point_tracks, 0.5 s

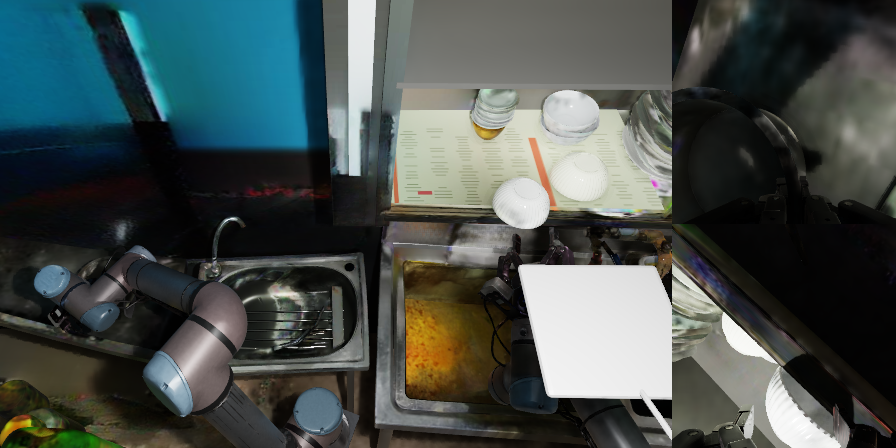R 382 21 954, 16 -90 40, -70 18 69, 67. L -674 239 1437, -5 35 93, 23 91 -33, 11. Camera 1340, -2 -60 -80
0: (534.2, 294.7, 0.906)
1: (557.3, 231.2, 0.924)
2: (512.8, 238.7, 0.984)
10: (86.2, 297.5, 1.324)
11: (104.1, 311.5, 1.431)
12: (103.3, 301.2, 1.442)

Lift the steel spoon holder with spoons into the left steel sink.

0: (551.9, 279.4, 0.840)
1: (559.6, 233.2, 0.927)
2: (510.8, 238.1, 0.943)
10: (86.3, 297.6, 1.325)
11: (103.9, 309.6, 1.434)
12: (103.4, 302.9, 1.440)
